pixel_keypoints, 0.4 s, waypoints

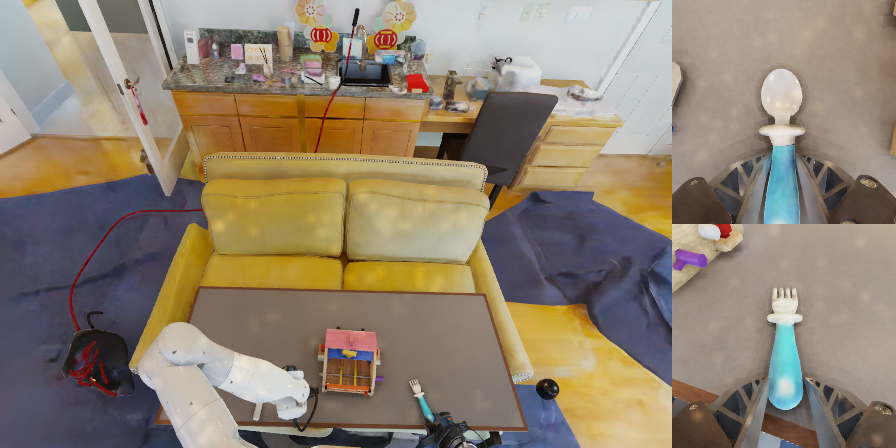R 299 619 1110, -22 -1 97, 96 -20 22, 27. L -135 564 1141, -8 46 89, 98 -10 14, 19. Camera 1451, 3 -67 -74

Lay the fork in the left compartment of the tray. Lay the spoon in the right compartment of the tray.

R613806492589774495595771490 L451726528457731524451730528
